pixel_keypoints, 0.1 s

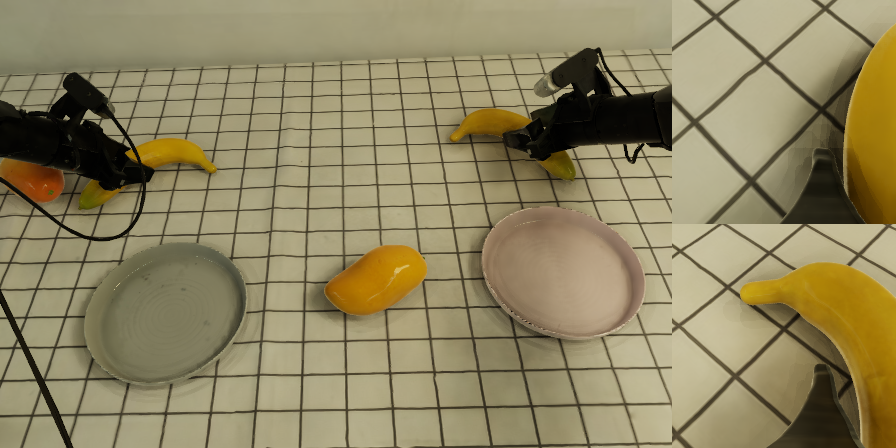R 268 -135 790, -49 -7 87, 76 -53 38, 56. L -287 -86 794, 51 9 85, 69 55 -47, 49. Camera 579, -4 -62 -78

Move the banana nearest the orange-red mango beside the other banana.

R778337477680370478715331482 L220383500304416513295404487
